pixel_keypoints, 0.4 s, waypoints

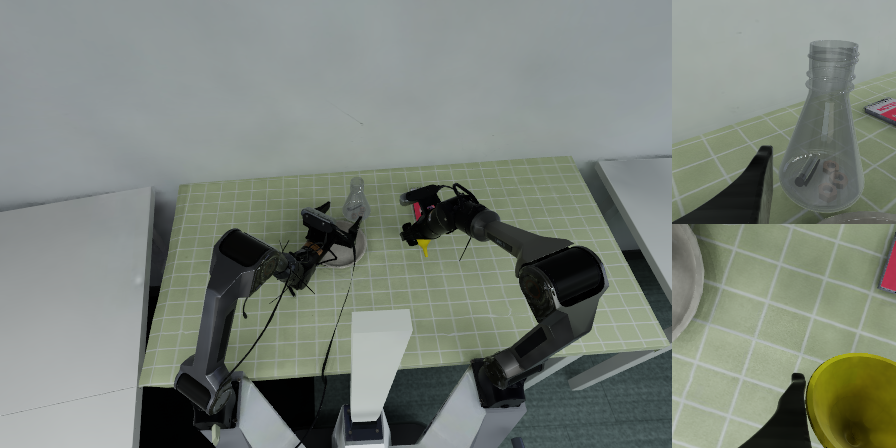R 212 20 988, -10 21 97, 94 -31 16, 68. L 18 -27 1040, 52 -65 55, 86 42 -30, 90. Camera 930, -3 -56 -82

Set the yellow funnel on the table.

R603503504571529501601515501 L485526510526492511493469508
